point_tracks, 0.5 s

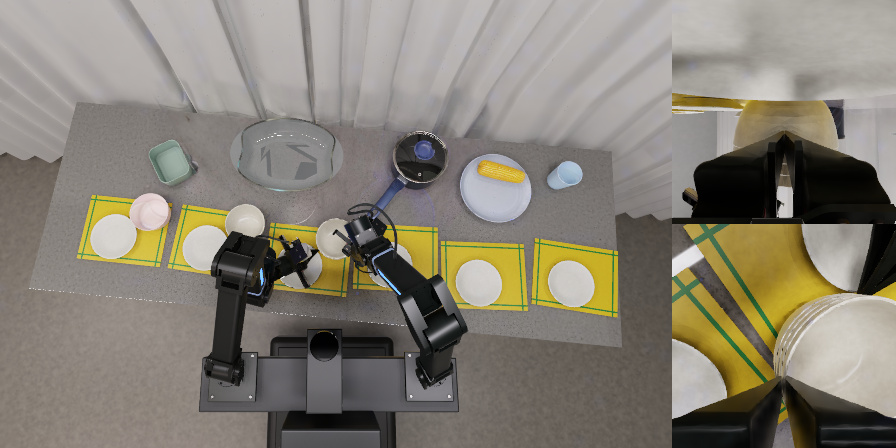R 47 78 1150, -21 6 98, -77 -63 -12, 3. L -60 84 1195, 80 -33 51, -48 -85 20, 0. Camera 1238, 1 -21 -98
0: (363.8, 251.4, 1.033)
1: (355.2, 253.5, 1.152)
2: (349.3, 248.7, 1.149)
10: (281.0, 267.4, 1.134)
11: (314.3, 249.2, 1.197)
12: (317.4, 255.0, 1.193)

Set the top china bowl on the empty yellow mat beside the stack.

0: (364.0, 251.0, 1.024)
1: (354.7, 252.8, 1.143)
2: (349.4, 248.5, 1.140)
10: (281.3, 267.1, 1.134)
11: (314.7, 248.8, 1.196)
12: (317.8, 254.6, 1.192)
